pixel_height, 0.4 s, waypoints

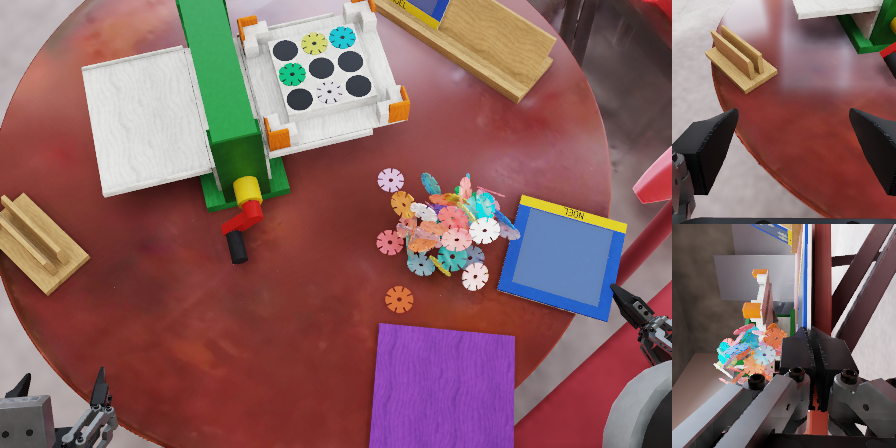R 349 965 337, -61 0 79, -1 100 -1, 5. L -274 818 194, -8 53 85, 100 0 9, 74. Camera 971, 0 91 41, 100 0 0

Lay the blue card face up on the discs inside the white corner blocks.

R665236067501500500495 L065377153500500500499
